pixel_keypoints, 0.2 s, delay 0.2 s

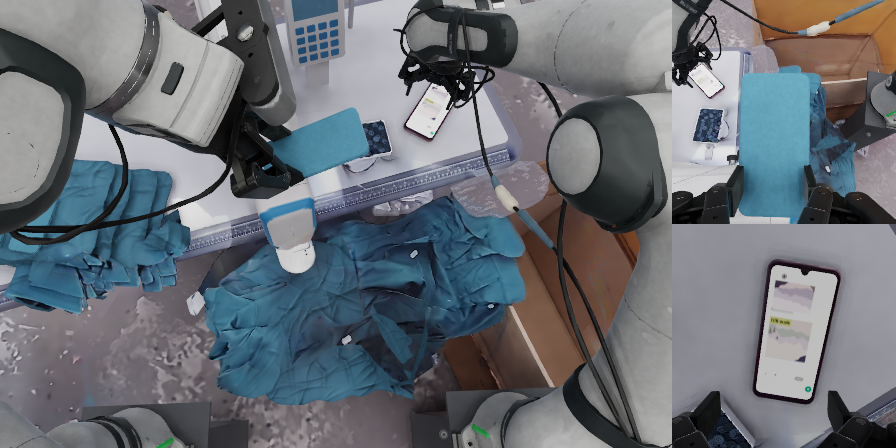R 201 -271 1016, -8 43 90, 93 37 -9, 89. L -54 -73 505, 47 20 86, 25 90 -35, 52. Camera 926, 1 -36 -93

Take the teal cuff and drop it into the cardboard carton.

R609256329556327327612327366 L374333500454418514448382486
